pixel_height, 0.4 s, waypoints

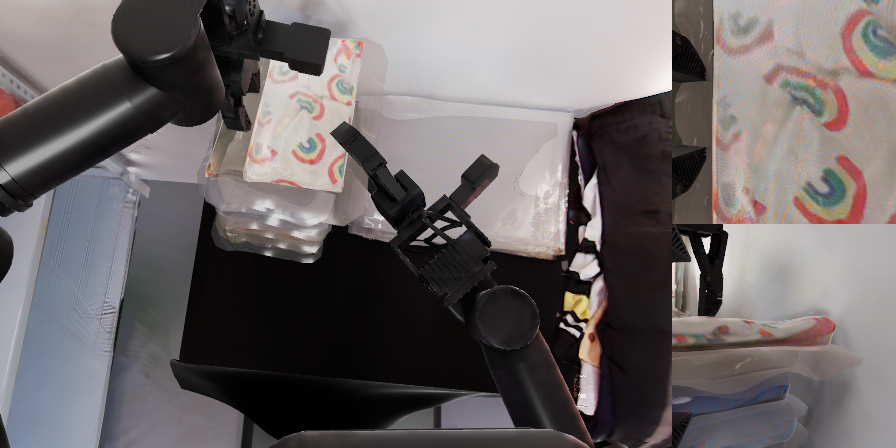R 4 708 304, -62 16 77, 21 98 -4, 103. L -134 716 356, 0 100 0, -18 0 -98, 50. Camera 1044, 0 97 24, 100 0 0

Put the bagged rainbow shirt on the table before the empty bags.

R334132352501500500452 L247107328500500500499
